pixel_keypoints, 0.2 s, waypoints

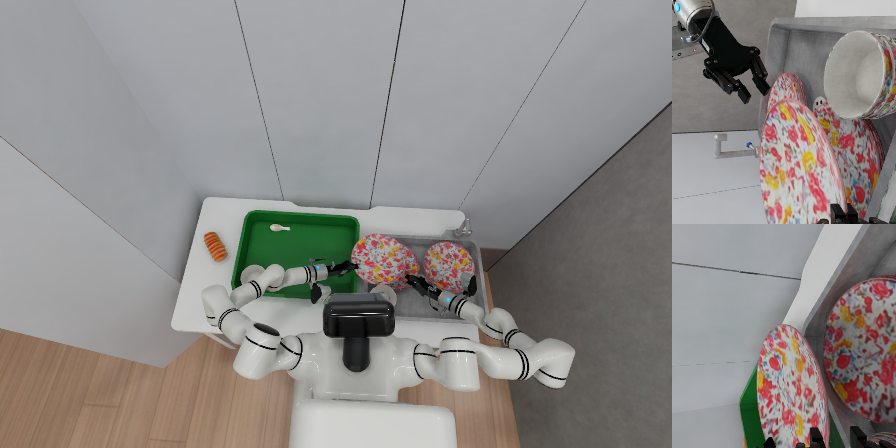R 267 203 1301, -67 -33 66, 32 67 67, 26. L 73 161 1348, 86 -7 50, -39 55 74, 2. Camera 1435, 0 -46 -89

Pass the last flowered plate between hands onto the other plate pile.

R602608501572578499575591504 L491571500519565496520563503
